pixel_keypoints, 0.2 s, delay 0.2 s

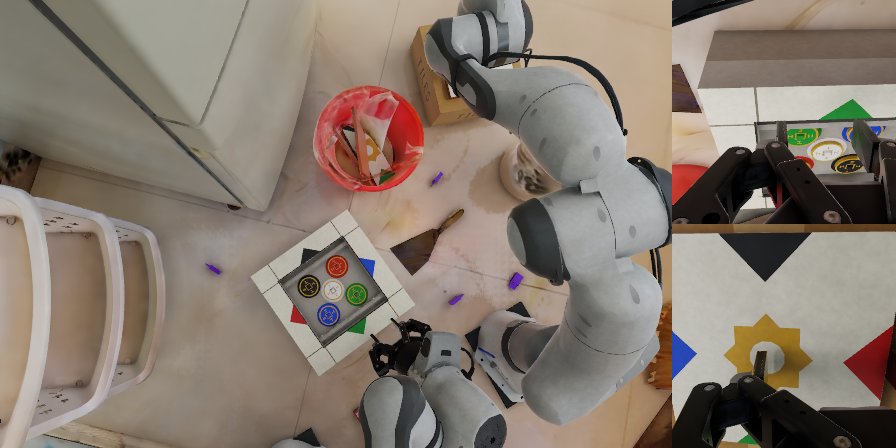R 301 -396 1057, 9 10 99, -97 22 7, 85. L 105 231 934, -35 -23 91, -81 57 -17, 51. Camera 1100, 5 -12 -99

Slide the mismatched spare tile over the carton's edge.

R642217504653247503608264503 L605809493558759487581724476
